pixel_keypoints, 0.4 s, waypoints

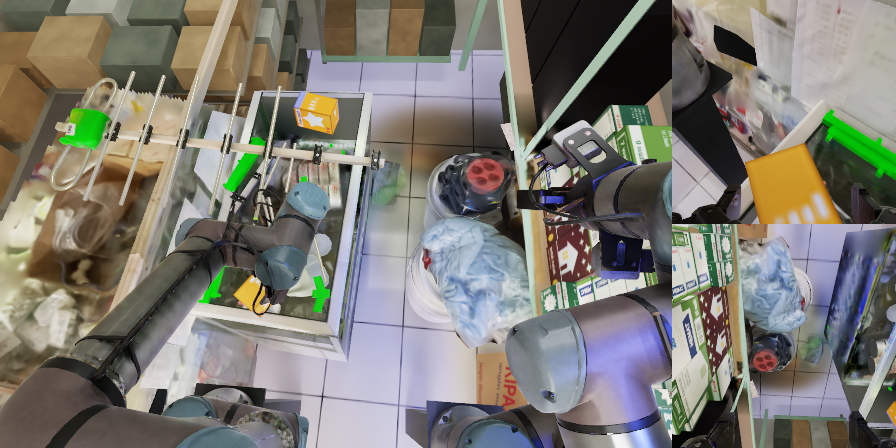R 335 -37 610, 10 -7 99, -100 -2 10, 88. L -185 140 923, -45 60 66, -50 -78 36, 87. Camera 984, -6 -39 -92

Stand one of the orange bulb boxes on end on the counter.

L443543543415565534441615538
